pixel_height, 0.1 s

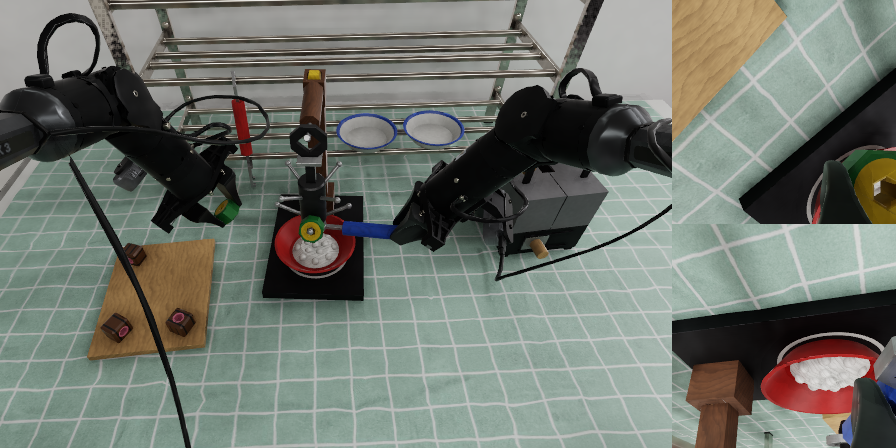R 88 420 389, -53 84 13, -24 0 -97, 20. L -161 417 428, 28 92 27, 57 -38 73, 31. Camera 528, 0 72 69, 100 1 0

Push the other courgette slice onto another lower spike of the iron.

R403230107500500500480 L239197136497500474494
